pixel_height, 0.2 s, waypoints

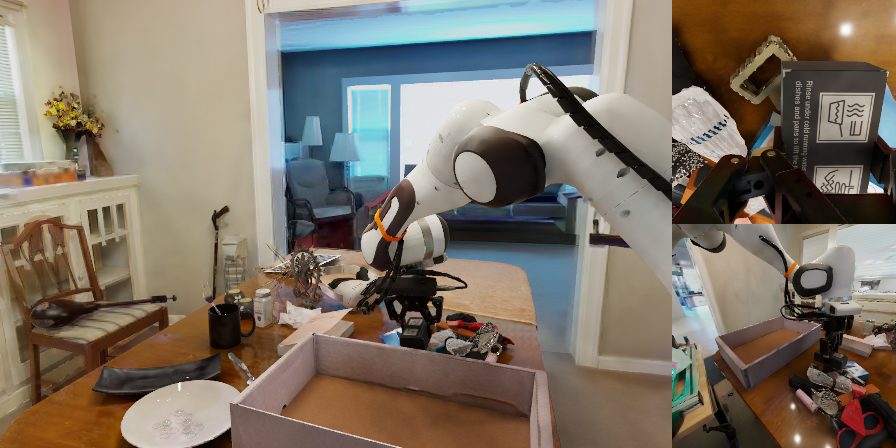R 195 473 1033, 14 99 6, -92 10 39, 58. Camera 539, 0 19 98, 100 1 0

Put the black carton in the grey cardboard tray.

R418310128500500499460
